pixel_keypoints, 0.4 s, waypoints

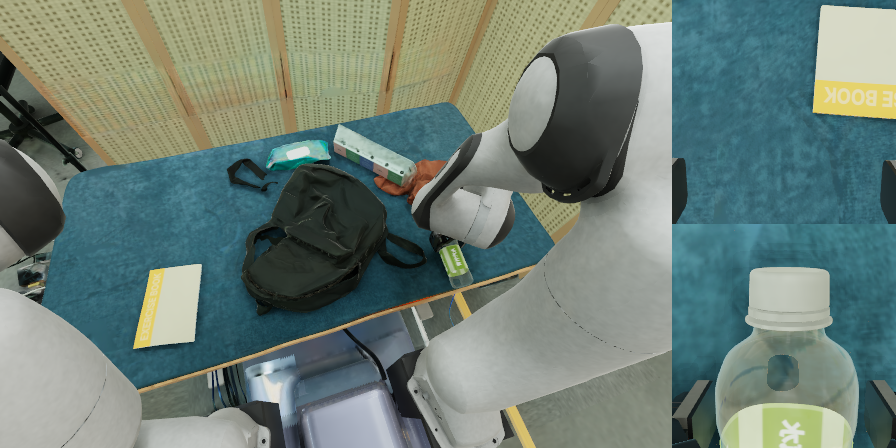R 314 59 868, 0 52 85, 98 -16 10, 62. L -607 -27 625, 42 39 82, 21 84 -50, 81. Camera 808, 0 -51 -86

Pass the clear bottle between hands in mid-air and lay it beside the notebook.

R631487459610524467621522461 L163427487236508486248442492
